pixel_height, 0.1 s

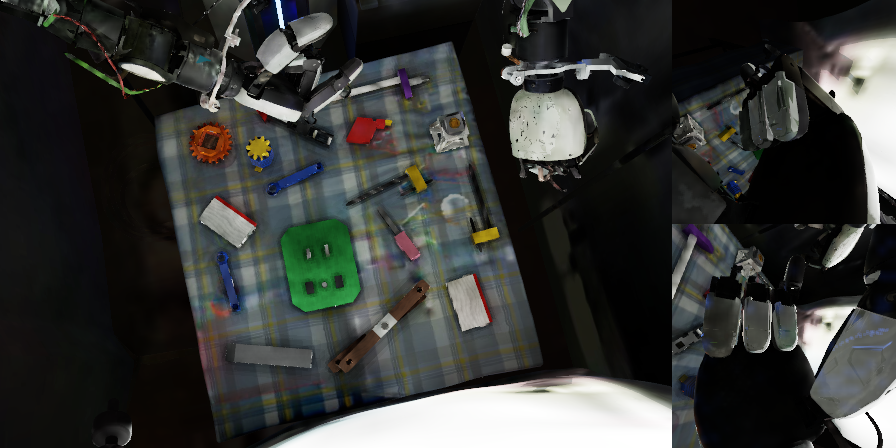R 2 884 412, 87 -48 -3, -46 -84 28, 62, tips 37 119 73, 39 31 81, 22 77 8, 37 76 -6, 51 75 -20. L 306 971 318, 0 100 8, 4 8 -100, 62, tips 44 -113 70, 41 -25 73, 27 -70 9, 41 -69 -5, 55 -66 -17. Camera 1104, 0 98 20, 100 0 0

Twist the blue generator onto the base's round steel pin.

R334036199486487507499i500499500 L557137133500500500498t500500500i500501500
